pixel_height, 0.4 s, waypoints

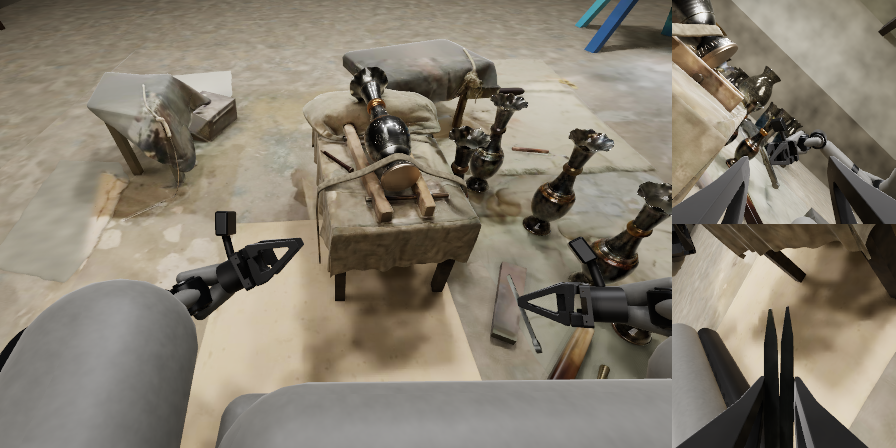R 336 524 309, -85 43 29, 52 69 51, 18. L -73 436 367, 89 -37 26, -8 -69 -72, 49. Base. Camera 733, 0 72 69, 100 0 0

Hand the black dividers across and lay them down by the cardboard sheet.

R461269268513494535482 L307246313499493497499 B500500500
